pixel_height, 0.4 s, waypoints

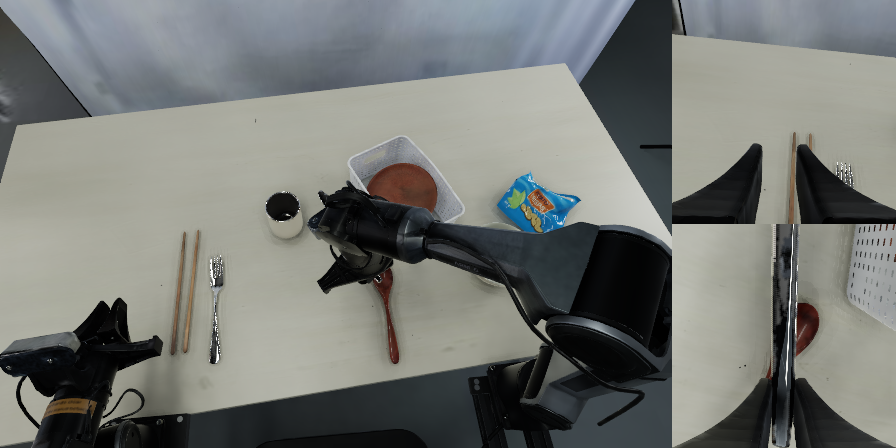R 61 608 232, 21 97 10, 84 -23 50, 11. L -317 541 145, -13 31 94, 98 -8 16, 16. Camera 718, 0 89 46, 100 0 0

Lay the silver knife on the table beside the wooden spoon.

R357331035493551504489 L110310177500499500501
